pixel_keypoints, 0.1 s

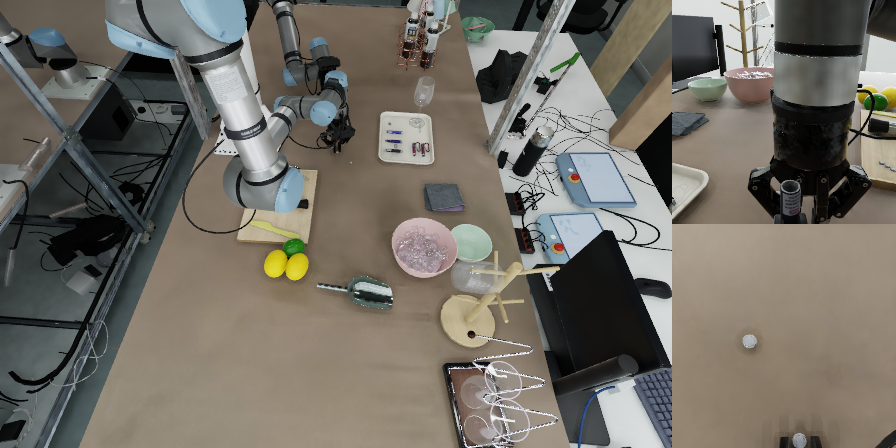R 4 -304 1420, 0 57 82, -96 22 -16, 18. L 3 -449 1386, 24 94 -23, -97 21 -15, 12. Camera 1011, 0 -57 -82

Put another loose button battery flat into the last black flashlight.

R501353500503387499498389501 L494292500498332501504330499
